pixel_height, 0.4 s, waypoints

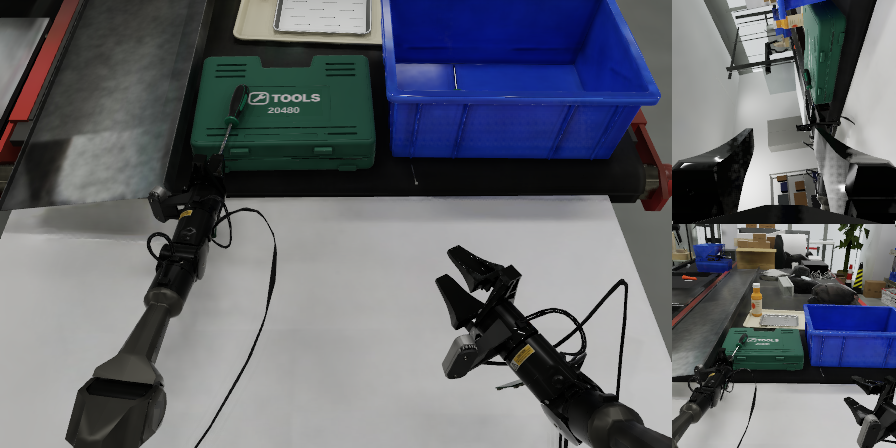R 164 684 444, -54 1 84, -13 99 -10, 57. L -208 787 738, 12 2 99, -1 100 -2, 6. Camera 883, 1 79 61, 100 -1 0

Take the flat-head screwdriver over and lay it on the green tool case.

R452269199500499500501 L218162097499499500529
